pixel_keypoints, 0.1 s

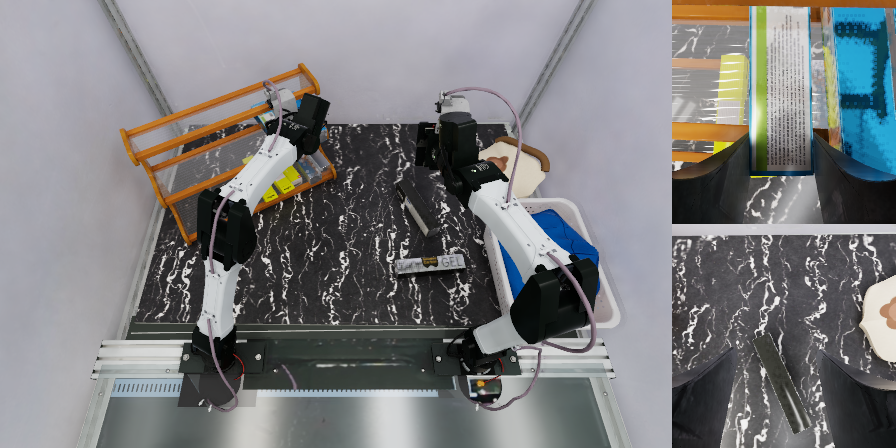R 235 -180 890, 1 -55 83, 100 -1 -1, 65. L -139 -218 1002, -45 -34 82, 84 -46 28, 45. Camera 941, -2 -51 -86

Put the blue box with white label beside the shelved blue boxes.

R608421500578389500615389500 L465393502457375501439388503
